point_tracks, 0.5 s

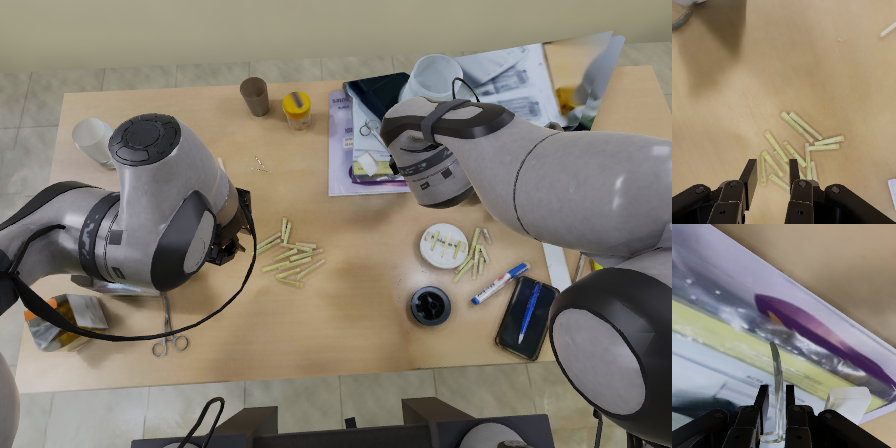R 149 -163 890, -32 -12 94, -79 58 -19, 18. L -176 28 694, 3 32 95, 29 -91 30, 30. Camera 839, 0 -31 -95
0: (425.6, 152.3, 0.777)
1: (404.3, 151.2, 0.893)
2: (392.3, 159.9, 0.886)
10: (220.6, 217.6, 0.580)
11: (246.1, 226.8, 0.701)
12: (236.4, 251.6, 0.687)

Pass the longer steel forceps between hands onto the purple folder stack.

0: (430.1, 146.2, 0.747)
1: (408.8, 145.0, 0.865)
2: (393.7, 155.9, 0.856)
10: (220.8, 217.4, 0.581)
11: (246.3, 226.7, 0.702)
12: (236.6, 251.5, 0.687)
